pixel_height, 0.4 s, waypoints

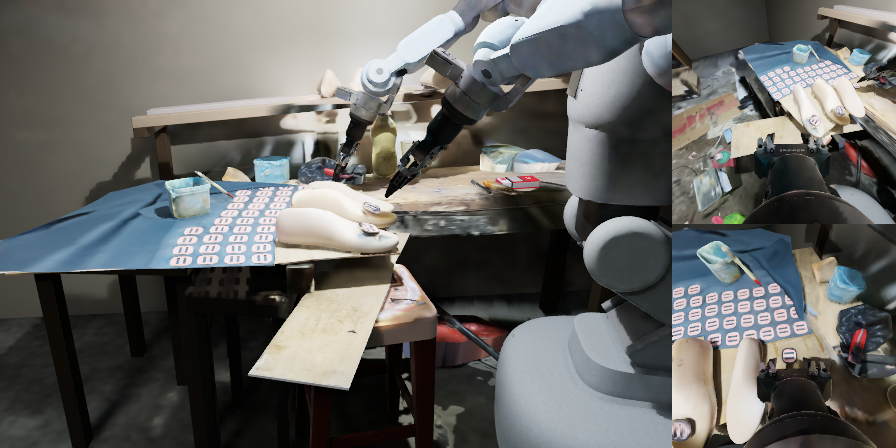R 3 409 1437, -36 93 8, 21 0 98, 63. L 107 281 913, -51 82 27, 46 0 89, 62. Camera 463, 0 36 93, 100 0 0

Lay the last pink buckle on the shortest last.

R333192011500500500501 L395189182500500500501
